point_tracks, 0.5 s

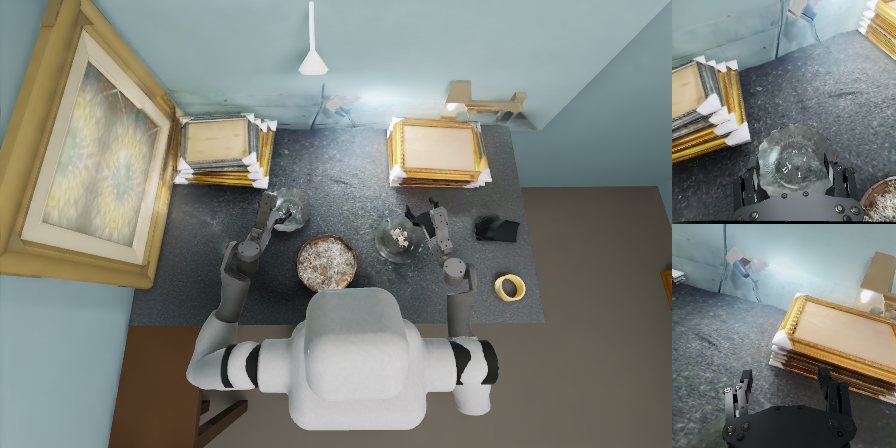R 273 -63 1118, -24 -79 56, 95 -32 -4, 72. L -193 -61 1117, 18 -61 77, 95 30 1, 72. Camera 1259, -1 -31 -95
0: (434.3, 234.4, 1.051)
1: (405.9, 209.1, 1.120)
2: (433.0, 200.0, 1.115)
10: (264.2, 227.9, 1.024)
11: (290.4, 209.6, 1.117)
12: (263.3, 201.1, 1.116)

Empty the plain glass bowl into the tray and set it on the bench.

0: (446.5, 238.9, 1.041)
1: (412.6, 221.9, 1.122)
2: (435.5, 204.0, 1.106)
10: (253.2, 235.8, 1.021)
11: (283.6, 223.5, 1.118)
12: (261.1, 205.7, 1.108)
